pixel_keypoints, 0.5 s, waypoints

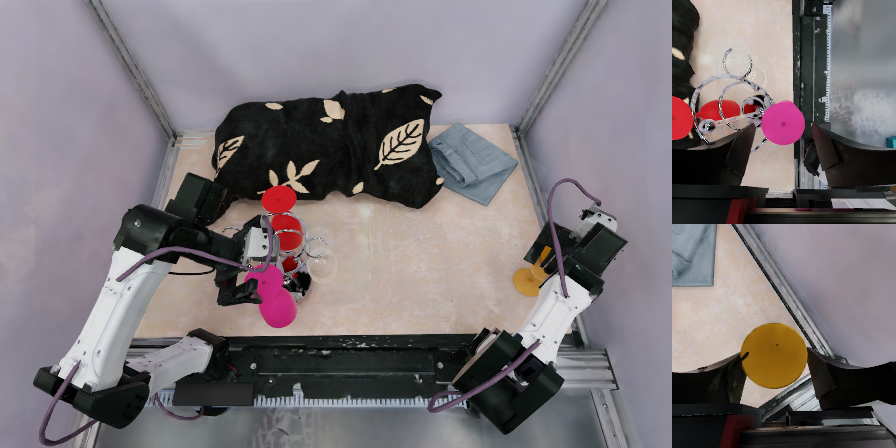R 505 85 872, 42 -20 88, 83 47 -30, 87. L -143 99 730, 72 37 59, -1 86 -52, 89. Camera 959, -3 -50 -87

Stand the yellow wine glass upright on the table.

R728579461695536469745575468 L377562549429629546434549544
